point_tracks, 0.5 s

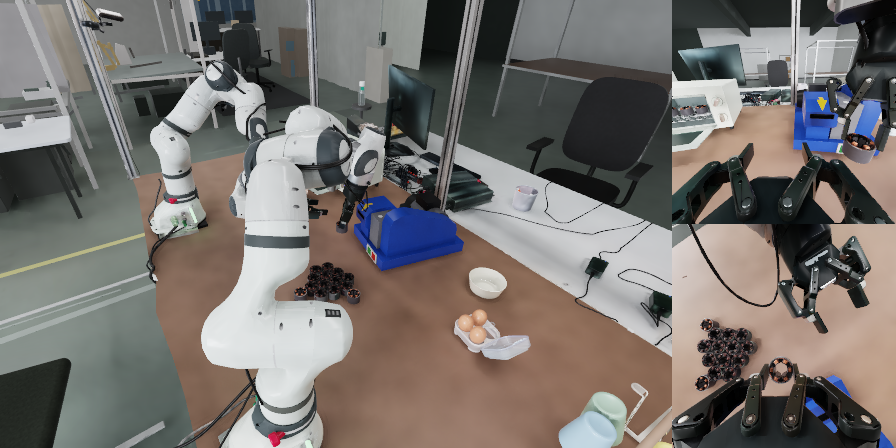R 25 -6 1282, -29 79 54, 8 -54 84, 44. L -55 -65 1383, 85 -1 53, 46 49 -74, 80. Camera 853, 0 -83 -55
0: (353.4, 194.7, 1.217)
1: (342.2, 227.1, 1.255)
2: (343.3, 217.8, 1.308)
10: (293.9, 206.9, 1.320)
11: (327.6, 213.3, 1.346)
12: (316.5, 201.7, 1.420)

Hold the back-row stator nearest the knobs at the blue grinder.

0: (351.4, 196.4, 1.209)
1: (340.5, 223.1, 1.279)
2: (343.8, 220.1, 1.296)
10: (291.4, 196.0, 1.396)
11: (322.5, 201.1, 1.434)
12: (311.4, 191.8, 1.500)
